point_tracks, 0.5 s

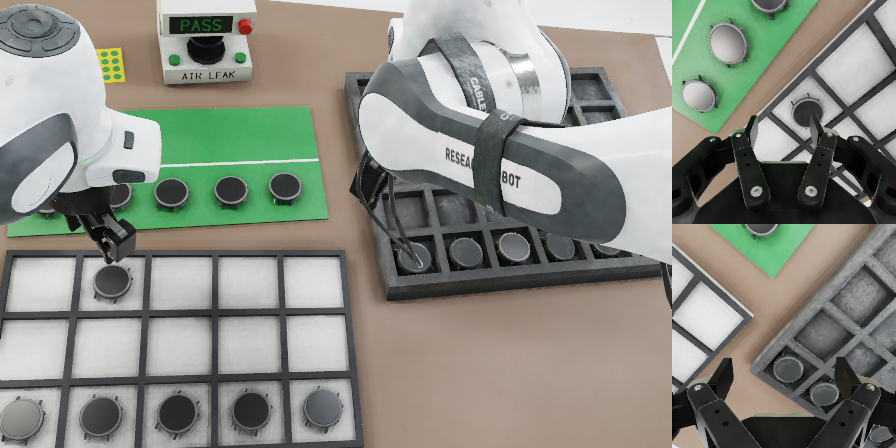R 66 -49 888, -15 51 85, 65 -60 47, 87. L -288 18 862, -15 50 85, 75 62 -24, 60. Camera 858, 15 -51 -85
0: (413.1, 123.4, 0.786)
1: (362.0, 210.0, 0.862)
2: (415.8, 160.1, 0.913)
10: (78.5, 183.8, 0.760)
11: (117.1, 260.4, 0.853)
12: (72.0, 218.5, 0.872)

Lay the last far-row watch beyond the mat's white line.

0: (411.1, 120.4, 0.788)
1: (360.2, 207.4, 0.864)
2: (414.0, 157.7, 0.915)
10: (78.8, 183.3, 0.760)
11: (117.4, 260.0, 0.853)
12: (72.2, 217.8, 0.872)
